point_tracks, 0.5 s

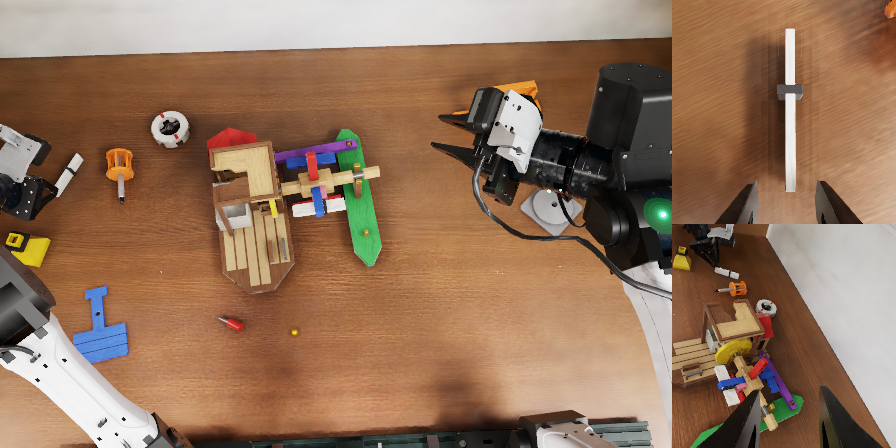R 121 -97 608, -79 -29 55, 34 -94 -1, 26. L -504 -60 966, 19 -10 98, 92 36 -14, 28. Camera 914, 0 -37 -93
0: (557.2, 159.8, 0.542)
1: (439.5, 155.0, 0.608)
2: (454.0, 114.7, 0.607)
10: (-10.1, 192.7, 0.849)
11: (56.8, 194.4, 0.963)
12: (33.1, 184.7, 0.969)

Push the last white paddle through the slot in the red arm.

0: (557.2, 159.8, 0.542)
1: (439.5, 155.2, 0.608)
2: (454.3, 114.4, 0.607)
10: (0.3, 192.6, 0.866)
11: (65.6, 195.0, 0.979)
12: (42.2, 185.3, 0.987)
